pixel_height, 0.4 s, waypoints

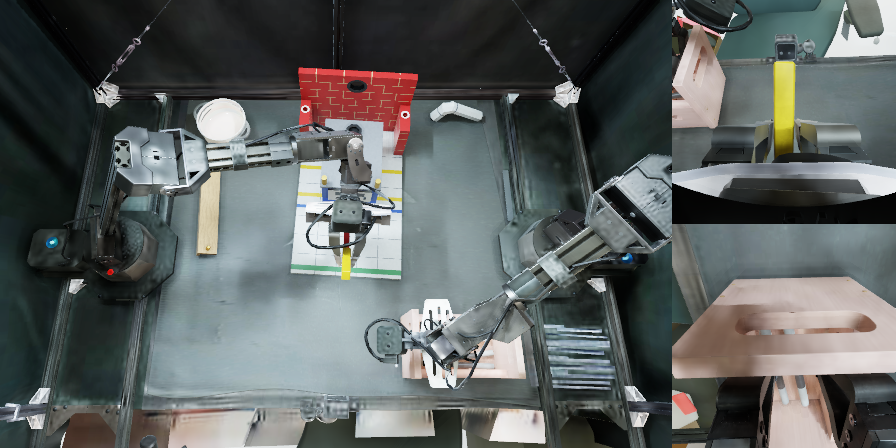R 196 888 53, 0 100 0, 1 0 100, 25. L 27 797 201, -4 63 -77, -100 0 5, 16. Camera 965, 1 95 33, 100 -1 0

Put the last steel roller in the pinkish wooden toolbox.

R437346112498500502502 L344286179506501500484
